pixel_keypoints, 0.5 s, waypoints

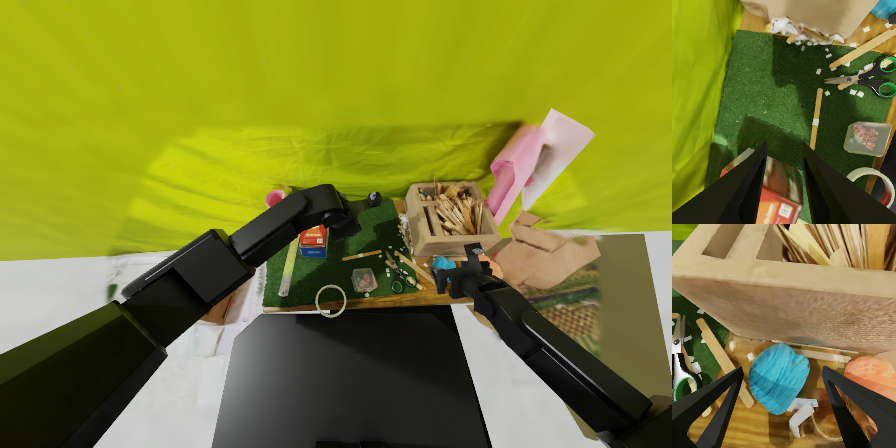R 315 122 596, -12 -24 96, 98 -15 8, 91. L 38 9 582, 34 29 89, 32 86 -40, 37. Base. Camera 605, 0 -50 -87

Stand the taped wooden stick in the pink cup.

R644599507591570505631559506 L532493536538539518530508532 B500500500
